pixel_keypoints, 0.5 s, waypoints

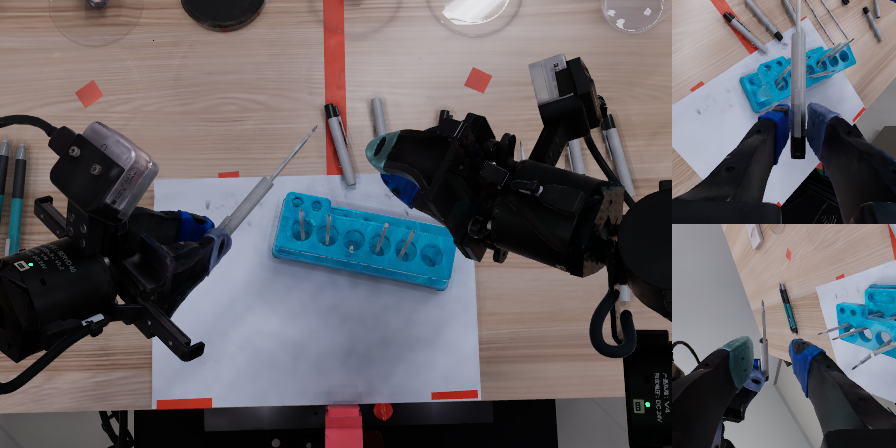R 33 -43 518, -78 -30 55, 41 41 81, 23. L -84 8 525, 66 -26 70, 71 52 -48, 9. Camera 698, 0 -13 -99

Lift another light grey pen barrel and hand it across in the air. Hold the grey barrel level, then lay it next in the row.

R838599550688504621730524596 L128696601229544619205537598
